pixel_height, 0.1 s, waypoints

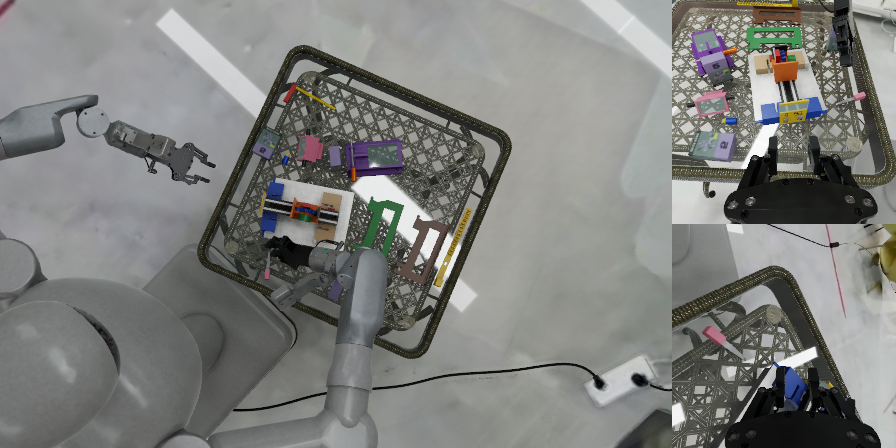R -147 1372 79, -77 61 20, -36 -67 65, 22. L -297 1305 252, 82 49 -30, -35 0 -94, 30. Camera 1491, 0 99 10, 100 0 0

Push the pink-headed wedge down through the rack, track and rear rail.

R272250119501491492499 L205171186500500500501
